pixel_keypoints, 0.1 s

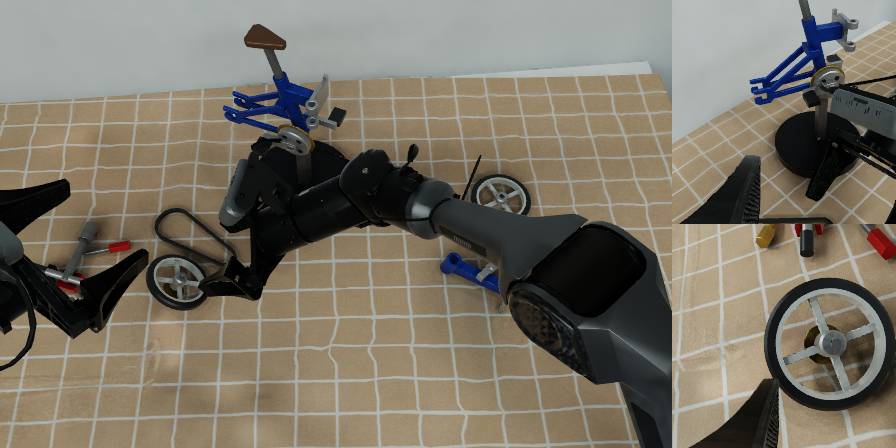R -138 35 797, -81 34 48, 12 -71 70, 97. L -217 3 597, 61 -51 61, 76 60 -26, 100. Camera 776, 0 -48 -88

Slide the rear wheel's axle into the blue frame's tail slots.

R461491527380616506378497500 L140622500305566500218448500
